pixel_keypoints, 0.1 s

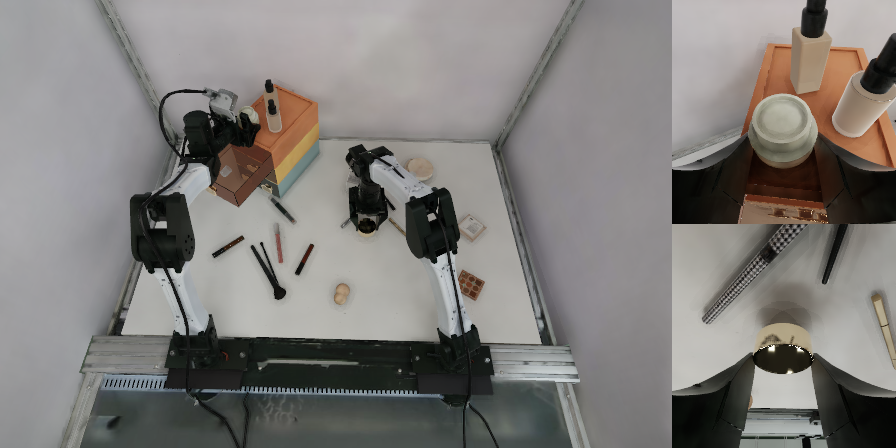R 92 2 1106, -1 52 85, 100 -3 4, 54. L -251 -288 1051, 44 -71 55, 90 38 -22, 61. Camera 989, 1 -52 -86

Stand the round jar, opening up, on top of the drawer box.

R534467500525502501536500499 L386385498418351501406343492
